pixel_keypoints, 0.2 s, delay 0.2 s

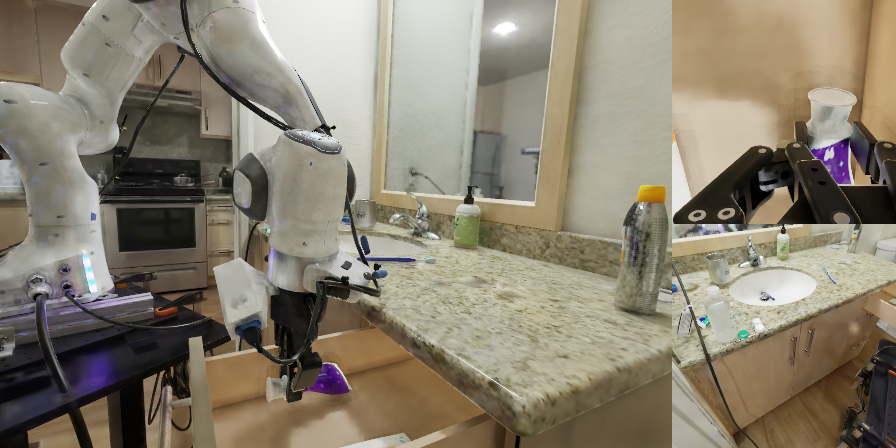R -66 228 475, -13 95 29, -40 -32 86, 37. Camera 192, 3 -99 -14

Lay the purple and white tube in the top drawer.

R480648501474763537470747469
